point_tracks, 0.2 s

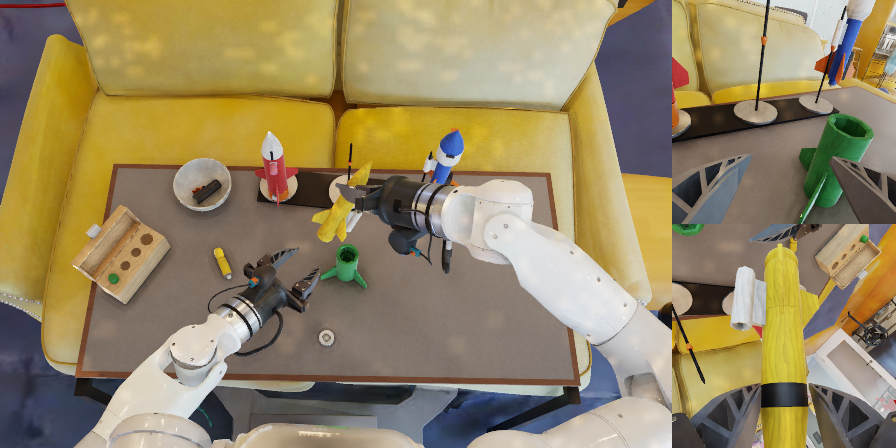R 31 -62 1039, -67 -20 71, -74 10 -67, 30. L -62 73 1229, 61 -55 57, 79 48 -38, 56. Camera 1459, 2 -41 -91
0: (409.4, 199.4, 0.954)
1: (365.4, 186.0, 1.056)
2: (343.9, 187.8, 1.023)
10: (263.1, 298.8, 1.162)
11: (319.6, 270.9, 1.215)
12: (289.9, 251.4, 1.244)

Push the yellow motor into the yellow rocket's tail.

0: (409.4, 199.5, 0.954)
1: (359.1, 186.5, 1.046)
2: (350.5, 187.2, 1.033)
10: (260.5, 304.7, 1.148)
11: (307.3, 269.8, 1.221)
12: (277.2, 259.1, 1.243)
